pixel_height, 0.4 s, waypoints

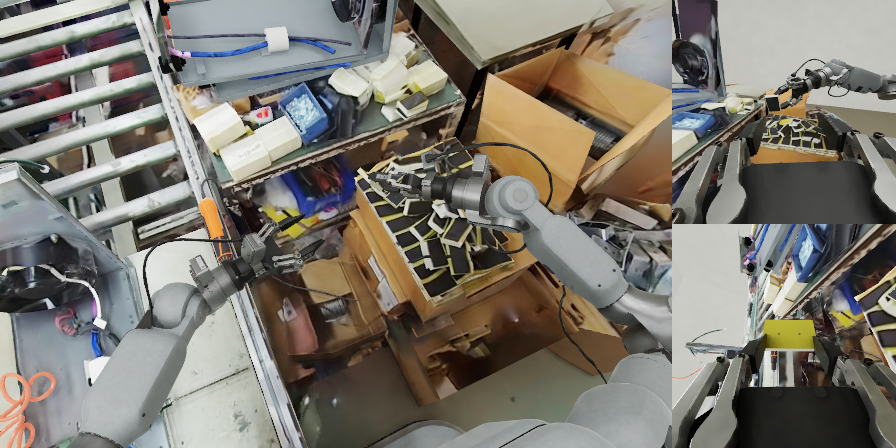R 85 846 519, -85 40 35, 48 86 16, 63. L -49 810 383, 83 5 56, 56 -13 -82, 69. Camera 1012, 0 90 44, 100 0 0

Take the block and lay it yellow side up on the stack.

R388167149515499482489 L306226213496508517502
